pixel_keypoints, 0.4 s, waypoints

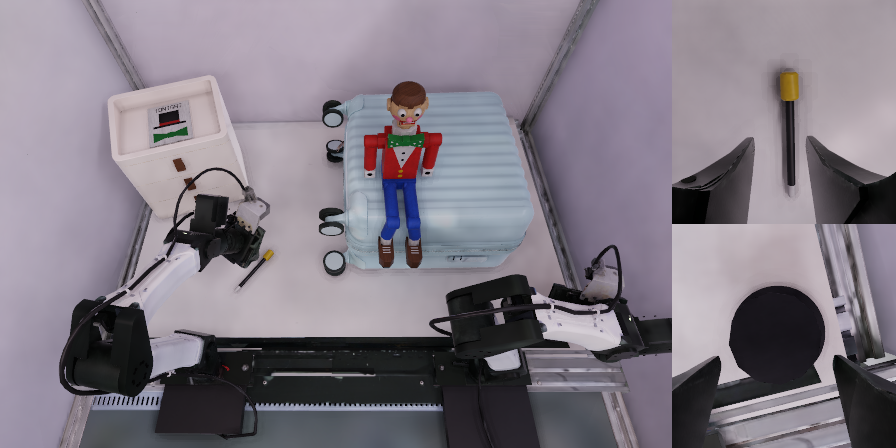R 500 200 889, 20 -23 95, 97 20 -16, 84. L -212 64 1008, 38 -2 92, 79 52 -32, 36. Camera 971, -4 -52 -85

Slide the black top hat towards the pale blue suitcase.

R749679499701629500754647499 L382557507420563508406548506
